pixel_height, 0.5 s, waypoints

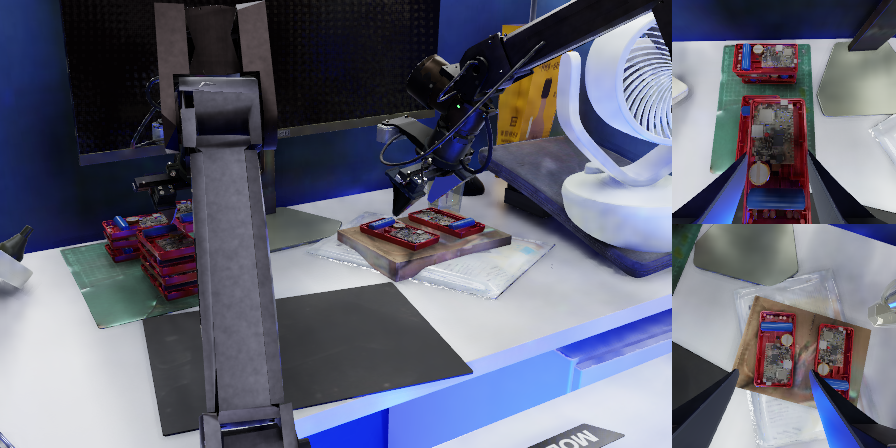R 119 332 984, -34 88 34, 70 -1 72, 81. L -199 316 898, -29 83 48, 87 1 50, 60. Camera 427, 0 35 94, 100 1 0

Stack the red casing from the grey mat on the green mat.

R400230046499505502501 L167224095502500500487
